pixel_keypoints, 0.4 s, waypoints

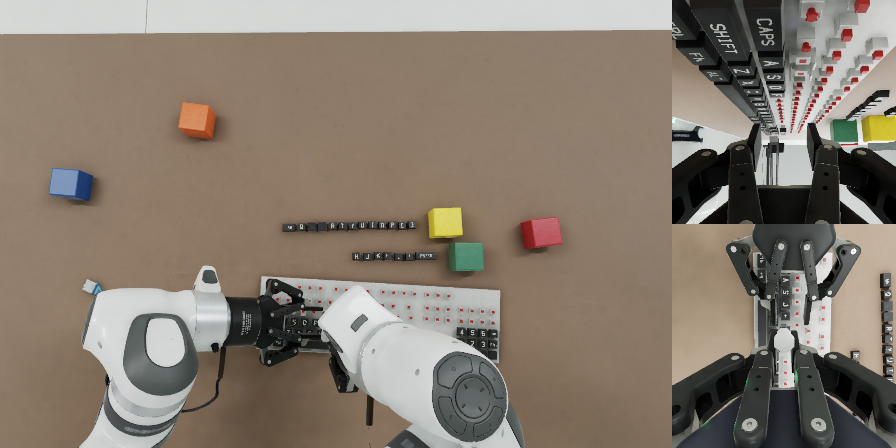R -7 168 701, -35 8 93, 6 -99 11, 15. L -37 167 789, 83 12 54, 7 -99 11, 42. Camera 867, 0 -11 -99

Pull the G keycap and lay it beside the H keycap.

R525682506494673506494653504 L422654476489622482486682481
